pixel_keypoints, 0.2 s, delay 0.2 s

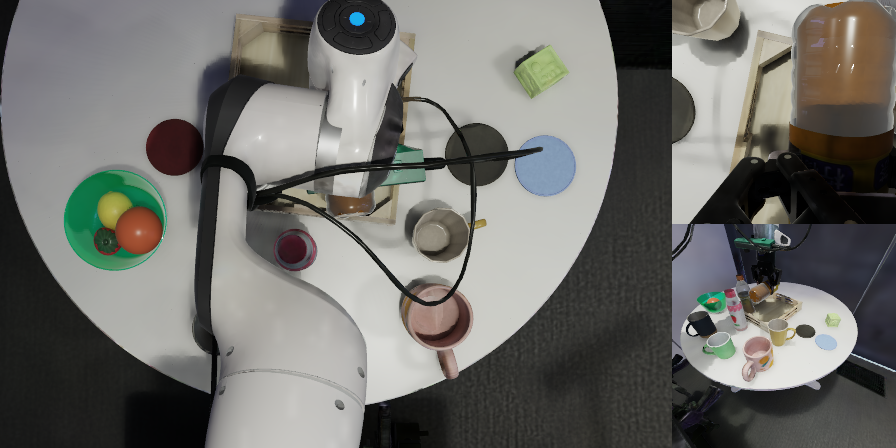R 12 -102 923, -2 22 97, -99 10 -4, 58. Camera 1078, 1 -5 -100

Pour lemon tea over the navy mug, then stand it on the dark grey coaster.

R489429410503478419475487418
